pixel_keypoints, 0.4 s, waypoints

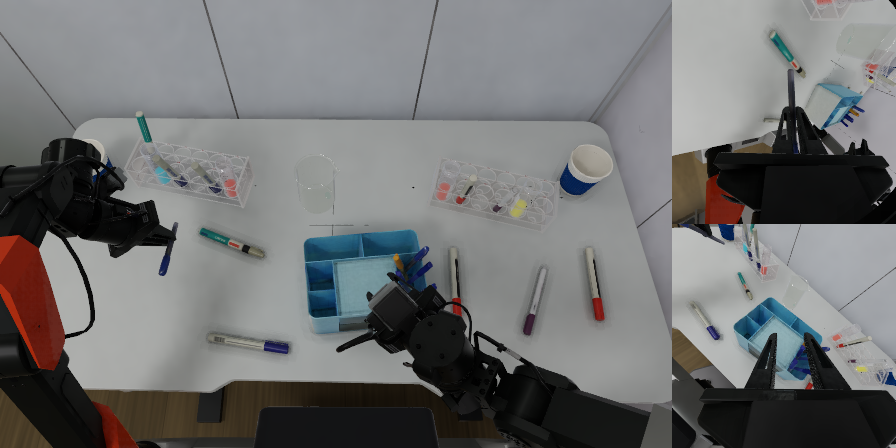R 68 93 683, -46 -51 73, 72 -69 -2, 33. L -275 27 791, 49 23 84, 78 -54 -31, 8. Camera 853, -1 -45 -89

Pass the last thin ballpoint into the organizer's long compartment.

R539677481466596436495549424 L334486439414504416408520413
